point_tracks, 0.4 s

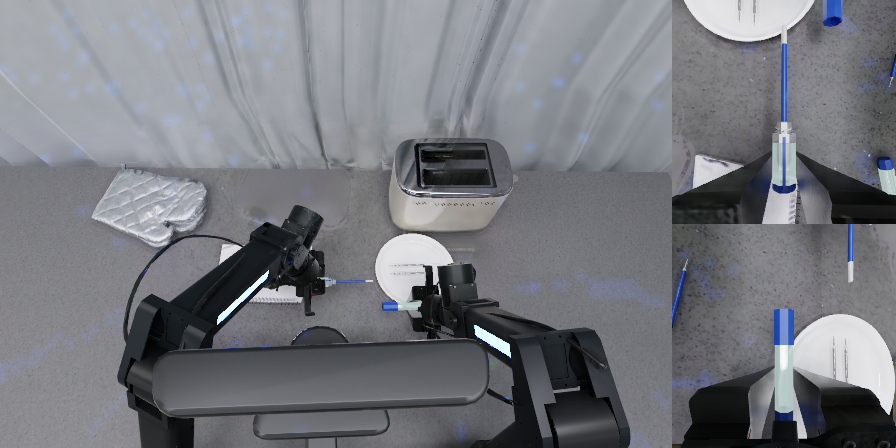R 162 179 888, -33 12 94, -1 -99 12, 17. L -32 122 868, 29 38 88, 5 91 -41, 18. Camera 929, -2 -47 -89
0: (441.8, 310.7, 0.776)
1: (410.5, 314.8, 0.886)
2: (409.9, 297.7, 0.890)
10: (300.4, 264.8, 0.763)
11: (321.5, 290.1, 0.860)
12: (320.9, 272.9, 0.876)

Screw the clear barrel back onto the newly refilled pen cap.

0: (444.6, 314.2, 0.782)
1: (411.0, 296.4, 0.893)
2: (411.4, 287.8, 0.889)
10: (300.4, 264.9, 0.763)
11: (321.4, 286.1, 0.864)
12: (321.1, 277.0, 0.872)
